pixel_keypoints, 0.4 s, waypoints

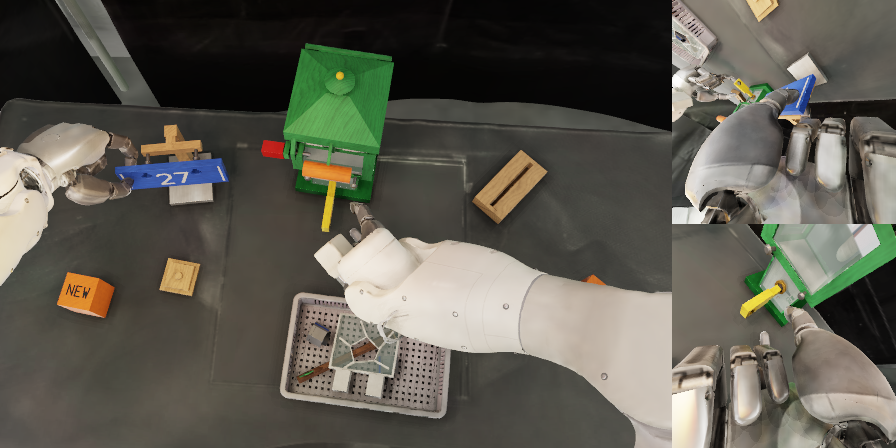R 26 -3 929, -42 -64 65, -1 -71 -71, 44, tips -52 -67 200, -49 -121 200, -25 -77 96, -5 -80 91, 13 -87 82. L -296 -71 885, 35 25 90, -11 -95 30, 8, tips -40 86 191, -40 102 191, -25 77 98, -4 79 93, 14 85 83. Camera 950, 0 -30 -95

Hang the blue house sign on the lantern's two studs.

R554579500517520502517473498t500499500r500500500 L277361372347422375345443374t500499500i500500500m500500500r500500500
